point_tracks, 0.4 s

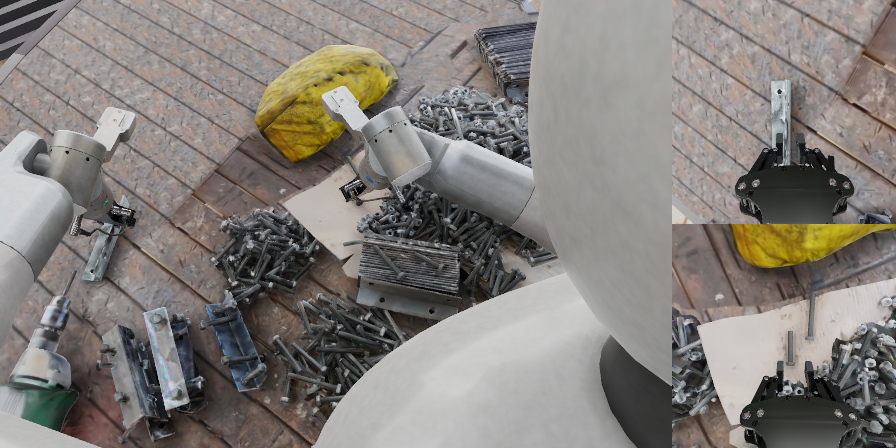R 43 -58 949, -13 14 98, 88 -45 18, 26. L -359 -7 890, -21 20 96, 96 24 16, 17. Camera 811, 0 -56 -83
0: (375.4, 173.4, 0.831)
1: (349.4, 195.9, 0.945)
2: (372.9, 184.1, 0.953)
10: (94.2, 201.5, 0.775)
11: (121.4, 222.1, 0.893)
12: (97.6, 216.6, 0.887)

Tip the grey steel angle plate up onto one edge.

0: (375.8, 172.0, 0.831)
1: (350.4, 194.1, 0.945)
2: (373.4, 182.4, 0.953)
10: (72.5, 200.7, 0.780)
11: (112.3, 222.3, 0.897)
12: (88.6, 218.8, 0.895)
